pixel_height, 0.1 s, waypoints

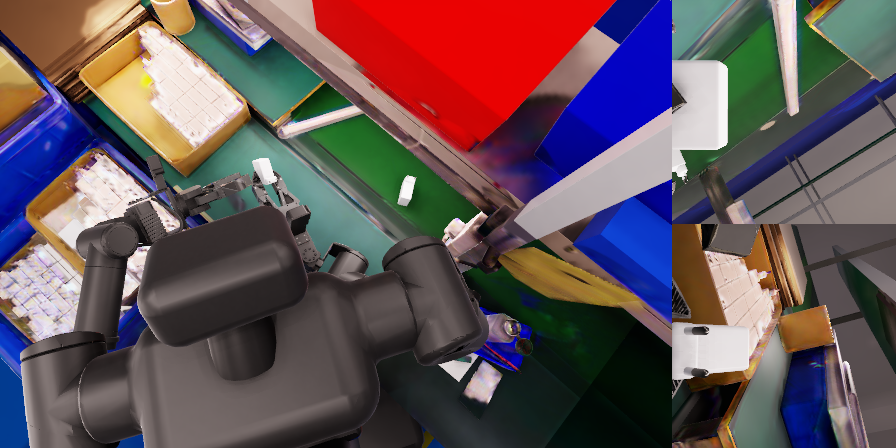R -174 941 369, -47 9 88, 86 26 44, 26. L -211 920 354, 84 21 51, 43 -83 -36, 88. Camera 1056, 0 97 25, 100 0 0

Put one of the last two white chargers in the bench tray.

R264174116500501499488 L262170128500499501501
